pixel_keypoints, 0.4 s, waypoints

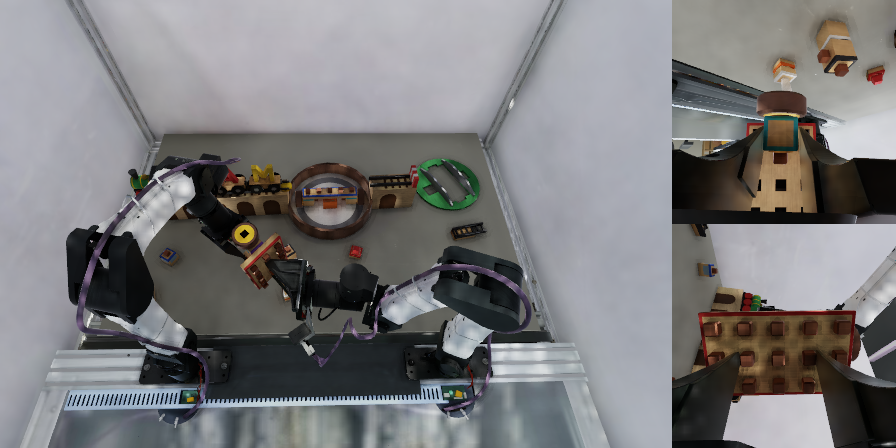R -131 104 772, -100 -10 2, 2 -39 -92, 78. L -204 64 851, 36 62 70, 63 -71 30, 32. Camera 902, 2 -54 -84

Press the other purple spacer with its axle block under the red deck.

R494581500441578477437567525 L388498494420542485414551496
